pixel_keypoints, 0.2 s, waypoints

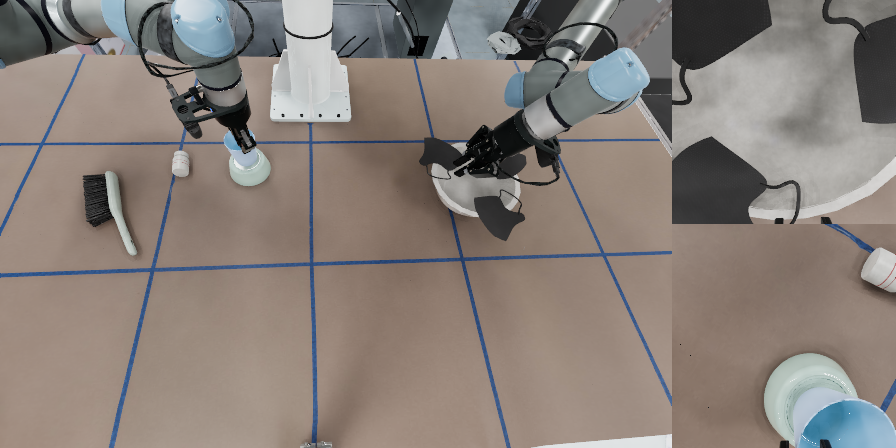R -228 -194 691, -12 31 94, -54 -82 20, 24. L 309 -141 698, -46 32 83, -12 90 -41, 29. Camera 703, 5 -41 -91

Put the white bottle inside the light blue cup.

R380302482398375476385355478 L669375500624430498622402502
